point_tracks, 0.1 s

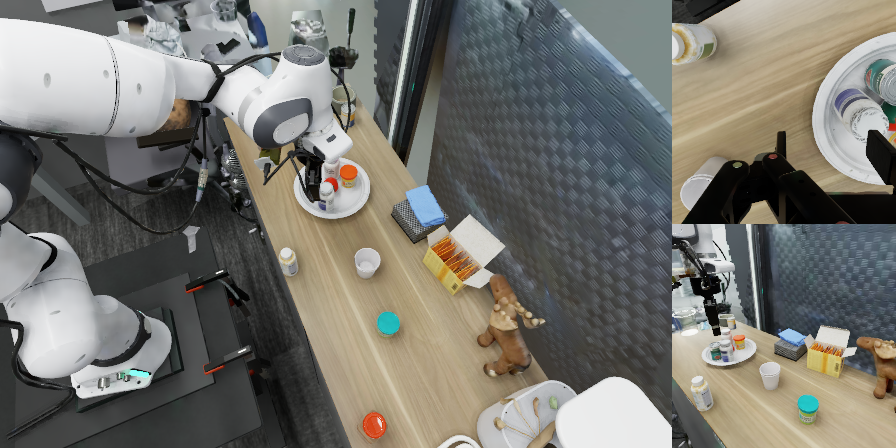R -47 -87 884, 1 54 84, 3 -84 54, 63. Camera 873, 0 -52 -85
0: (313.1, 152.0, 0.783)
1: (315.0, 201.4, 0.862)
2: (317.2, 174.1, 0.907)

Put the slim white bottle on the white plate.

0: (303.8, 164.4, 0.767)
1: (308.9, 214.7, 0.845)
2: (306.6, 182.3, 0.893)
